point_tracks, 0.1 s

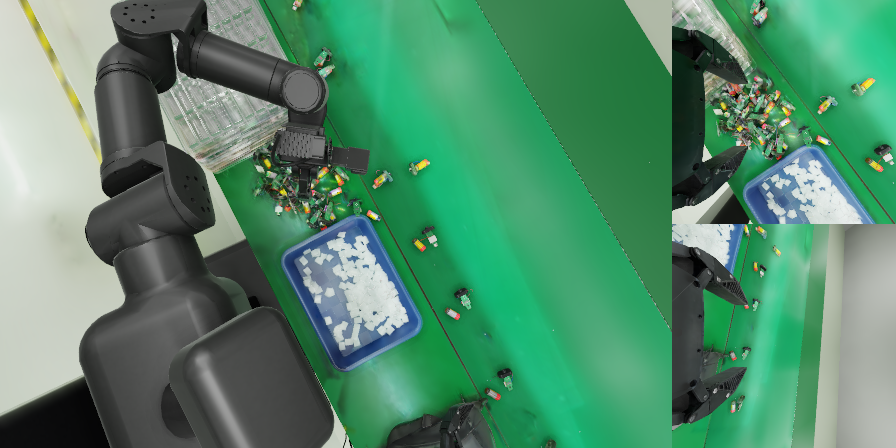R 311 392 785, 64 -45 63, 61 79 -6, 108. L -60 -124 949, 0 8 100, -13 99 -8, 108. Camera 1047, 0 -8 -100
0: (467.0, 473.6, 0.709)
1: (472.7, 396.2, 0.789)
2: (514.0, 449.3, 0.781)
10: (307.5, 160.0, 0.829)
11: (307.2, 198.3, 0.944)
12: (314.7, 145.9, 0.954)

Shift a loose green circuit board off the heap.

10: (307.6, 160.1, 0.829)
11: (307.4, 197.7, 0.944)
12: (314.7, 146.7, 0.954)
